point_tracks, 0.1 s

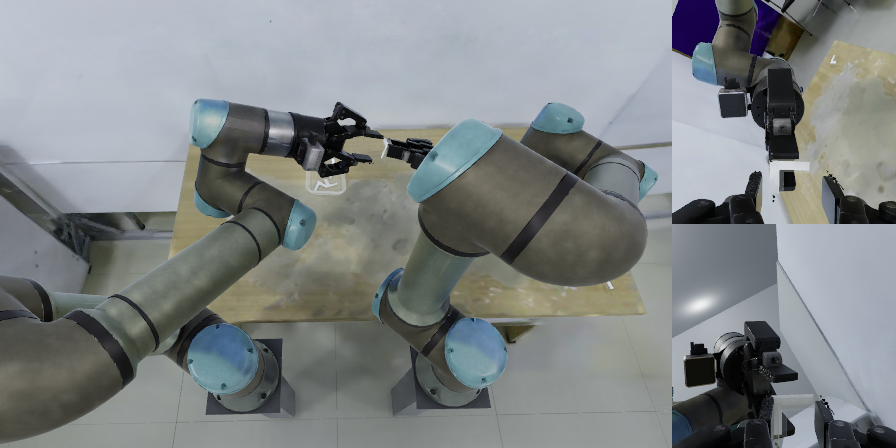R 110 -146 797, -97 -20 -14, -2 -52 85, 31. L 65 -147 783, 88 3 48, -30 81 50, 46. Camera 994, 0 -48 -88
0: (450.8, 161.9, 0.814)
1: (394.9, 153.3, 0.775)
2: (391.2, 143.6, 0.819)
10: (312.9, 138.5, 0.725)
11: (364.3, 162.1, 0.799)
12: (376.2, 130.6, 0.766)

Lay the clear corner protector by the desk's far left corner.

0: (450.8, 161.9, 0.814)
1: (393.7, 150.2, 0.788)
2: (392.2, 146.4, 0.805)
10: (315.7, 136.7, 0.727)
11: (366.3, 161.5, 0.801)
12: (378.9, 130.2, 0.768)
